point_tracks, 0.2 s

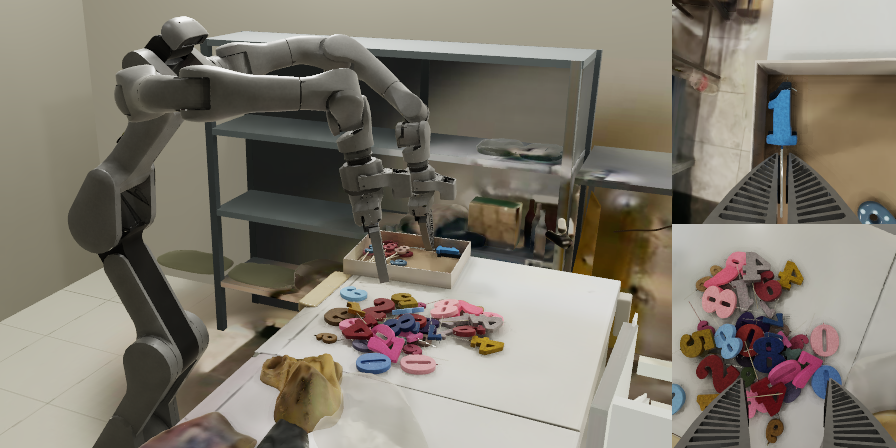R 99 94 1635, 21 93 30, -1 31 -95, 88. L 265 60 2172, 17 89 42, -30 46 -84, 8. Camera 832, 0 -94 -34
0: (371.5, 215.4, 1.599)
1: (381.3, 259.0, 1.686)
2: (383.7, 277.5, 1.583)
10: (424.2, 207.3, 2.121)
11: (428.4, 247.7, 2.160)
12: (430.4, 243.0, 2.183)

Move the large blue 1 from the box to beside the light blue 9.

0: (371.4, 215.4, 1.599)
1: (381.3, 258.9, 1.687)
2: (383.6, 277.6, 1.583)
10: (424.6, 207.2, 2.120)
11: (429.3, 247.1, 2.162)
12: (430.7, 243.7, 2.179)
